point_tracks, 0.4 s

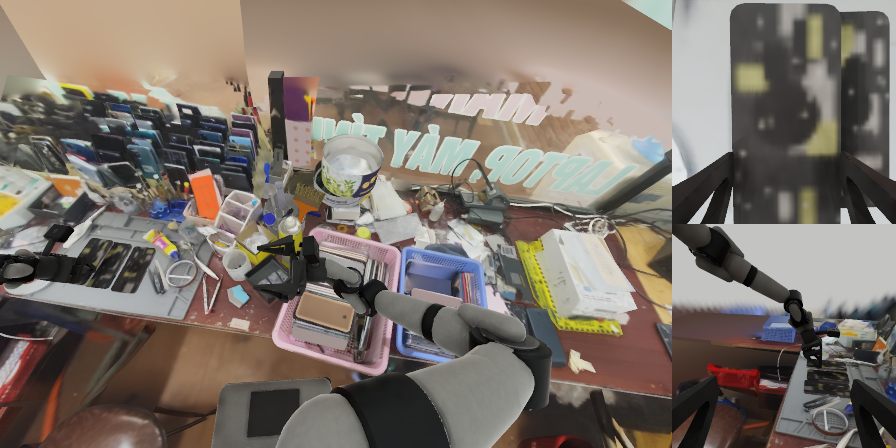R -156 89 566, -96 -8 -25, -7 -83 55, 84. L -725 123 773, -4 16 99, 99 14 2, 66. Camera 814, 8 -55 -83
0: (317.6, 269.6, 0.596)
1: (258.6, 291.5, 0.538)
2: (262.8, 245.1, 0.595)
10: (36.1, 267.2, 0.655)
11: (95.4, 269.7, 0.774)
12: (64.7, 265.5, 0.772)

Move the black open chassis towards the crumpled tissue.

0: (317.6, 269.6, 0.596)
1: (258.6, 291.8, 0.538)
2: (262.8, 244.9, 0.595)
10: (24.6, 263.9, 0.666)
11: (83.1, 265.7, 0.785)
12: (58.2, 262.3, 0.785)
